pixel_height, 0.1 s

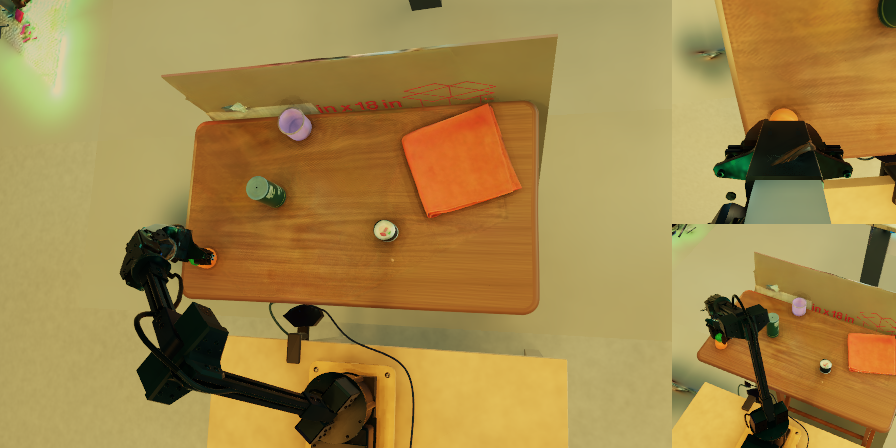R -523 839 99, -2 100 0, 99 2 -17, 30. Camera 879, -30 94 16, 95 30 0

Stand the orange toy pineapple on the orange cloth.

R195255051500500499470
